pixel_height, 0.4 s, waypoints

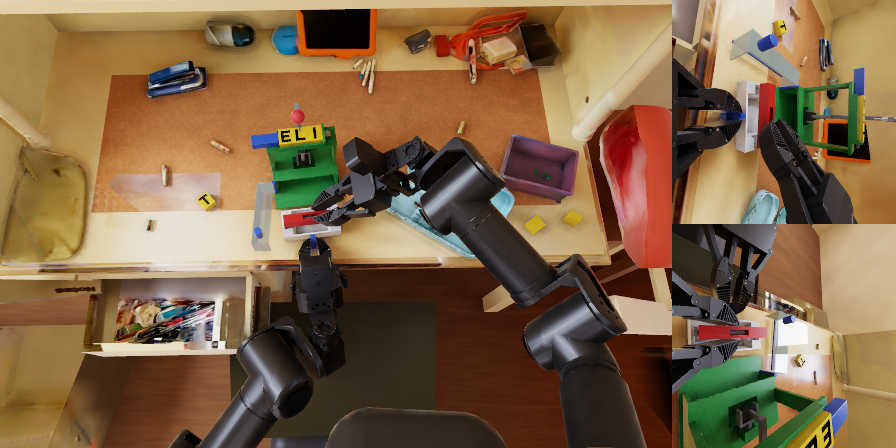R -28 911 340, -77 62 -19, -14 12 98, 19. L -43 949 284, -12 51 86, 99 0 13, 10. Camera 974, 0 94 33, 100 0 0

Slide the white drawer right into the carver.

R322213054499501500481 L314247025500500500490
